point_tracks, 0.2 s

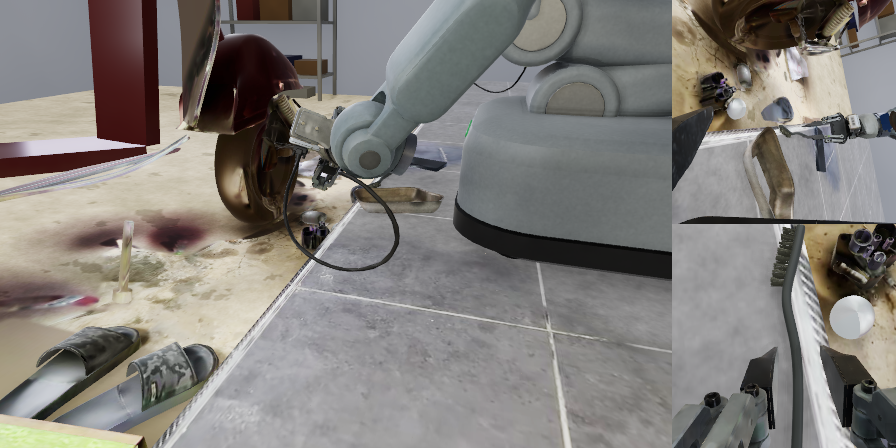R 136 -158 1360, -23 97 -8, -89 -18 41, 29. L -21 -138 885, -21 -10 97, 31 -95 -3, 101. Camera 578, 1 -92 -39
0: (392.0, 129.8, 1.370)
1: (390.9, 170.4, 1.350)
2: (375.1, 168.2, 1.370)
10: (338.0, 147.0, 0.768)
11: (334.4, 120.0, 0.882)
12: (314.8, 181.2, 0.887)

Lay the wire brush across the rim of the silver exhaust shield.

0: (392.1, 133.2, 1.372)
1: (390.9, 173.8, 1.352)
2: (375.3, 171.6, 1.372)
10: (338.2, 147.0, 0.768)
11: (334.6, 119.9, 0.883)
12: (314.9, 181.5, 0.887)
